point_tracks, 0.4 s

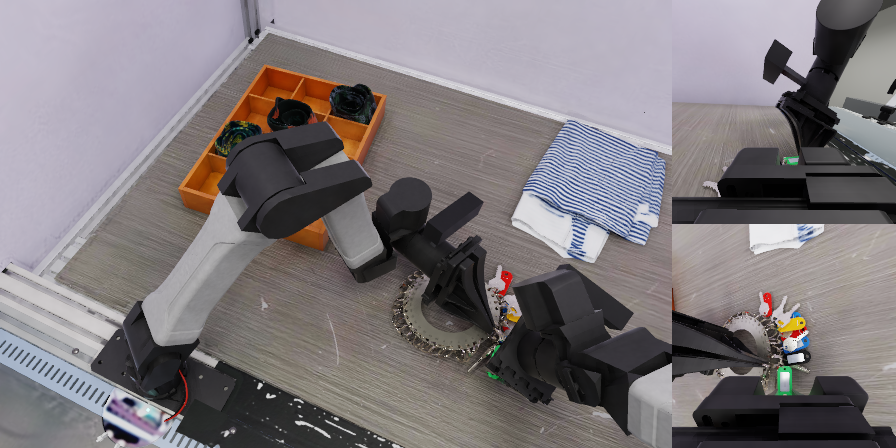R 213 198 693, -1 12 99, 79 62 -7, 18. L 211 142 723, 68 60 -42, -72 45 -53, 2. Camera 719, 1 -57 -82
0: (529.0, 389.1, 0.574)
1: (483.5, 362.5, 0.694)
2: (506.3, 380.5, 0.691)
10: (422.2, 271.0, 0.774)
11: (482.2, 329.8, 0.718)
12: (490.9, 321.2, 0.729)

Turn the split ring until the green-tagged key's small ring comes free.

0: (532.3, 400.5, 0.574)
1: (495.1, 386.1, 0.692)
2: (507.8, 395.5, 0.689)
10: (425.9, 265.3, 0.762)
11: (488.0, 323.7, 0.706)
12: (496.4, 315.2, 0.716)
